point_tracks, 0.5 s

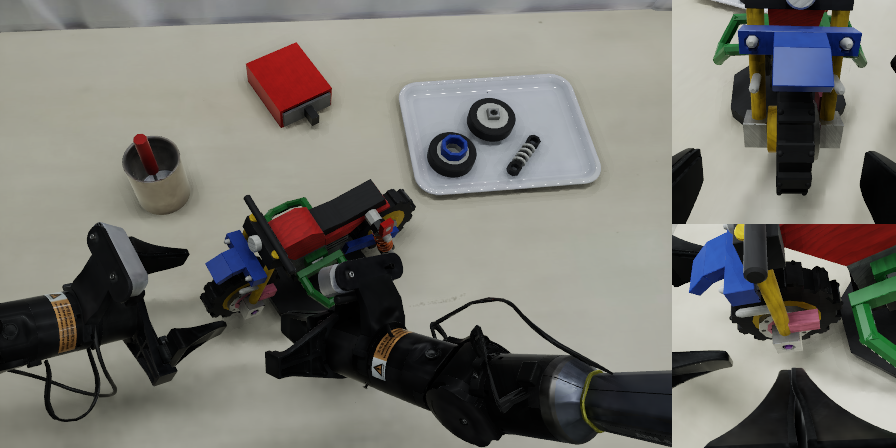R -43 102 651, -69 -12 71, 72 -12 68, 0. L -153 73 678, 72 -12 69, 51 77 -39, 89. Camera 737, 4 -47 -88
0: (381.1, 354.6, 0.565)
1: (286.6, 326.0, 0.644)
2: (301.6, 321.5, 0.657)
10: (80.9, 318.3, 0.595)
11: (214.5, 335.9, 0.657)
12: (171.8, 252.6, 0.699)

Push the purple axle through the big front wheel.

0: (359.6, 361.4, 0.588)
1: (270.7, 333.4, 0.667)
2: (285.5, 328.9, 0.680)
10: (78.7, 321.0, 0.592)
11: (213.6, 339.3, 0.652)
12: (170.7, 254.7, 0.695)
